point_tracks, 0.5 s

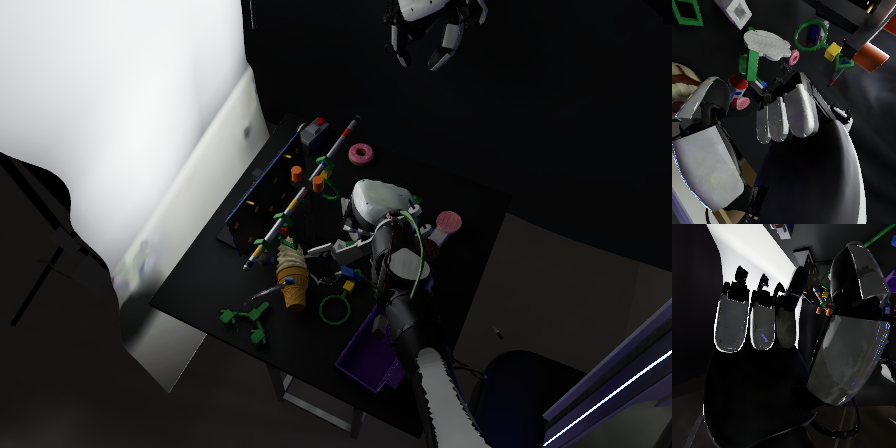R 145 -282 930, -12 91 39, 98 17 -10, 30, tips 36 99 71, 38 44 76, 22 74 7, 37 72 -7, 50 71 -23. L 65 37 851, 17 45 88, -10 -88 47, 18, tips 25 -92 76, 25 -47 78, 19 -76 9, 34 -74 0, 49 -77 -18. Camera 832, 0 -54 -84
0: (432.8, -13.7, 0.884)
1: (405.7, 59.6, 0.933)
2: (434.2, 63.5, 0.928)
3: (0.036, 0.099, 0.071)
4: (0.038, 0.044, 0.076)
5: (0.022, 0.074, 0.007)
6: (0.037, 0.072, -0.007)
7: (0.050, 0.071, -0.023)
10: (368.0, 211.7, 0.746)
11: (375.5, 236.9, 0.860)
12: (378.7, 258.1, 0.842)
13: (0.025, -0.092, 0.076)
14: (0.025, -0.047, 0.078)
15: (0.019, -0.076, 0.009)
16: (0.034, -0.074, 0.000)
17: (0.049, -0.077, -0.018)

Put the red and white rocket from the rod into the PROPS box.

0: (432.8, -13.7, 0.884)
1: (404.3, 59.4, 0.933)
2: (435.8, 63.7, 0.928)
3: (0.036, 0.098, 0.071)
4: (0.038, 0.045, 0.076)
10: (331.0, 266.8, 0.722)
11: (364.5, 287.5, 0.824)
12: (368.5, 298.8, 0.813)
